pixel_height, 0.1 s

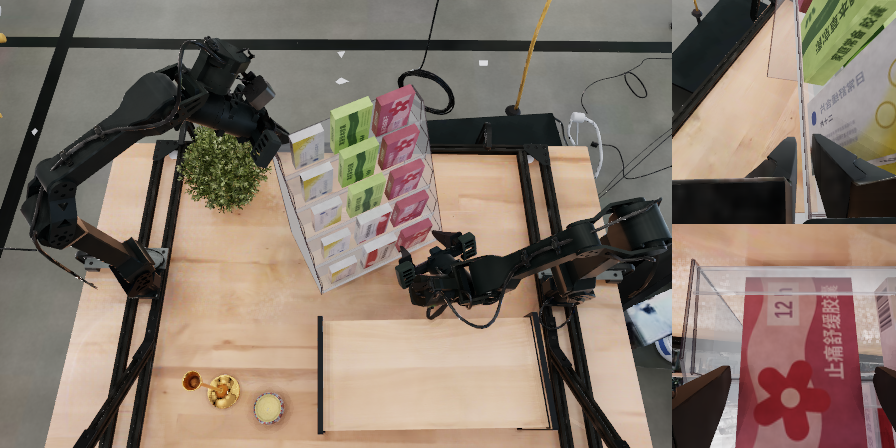R 174 983 379, -36 54 76, -90 0 -43, 76. L -99 734 489, 71 69 13, 42 -27 -87, 7. Camera 1058, -1 92 40, 100 1 0

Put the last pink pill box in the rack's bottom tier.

R427243111500500500501 L285137323500500500509
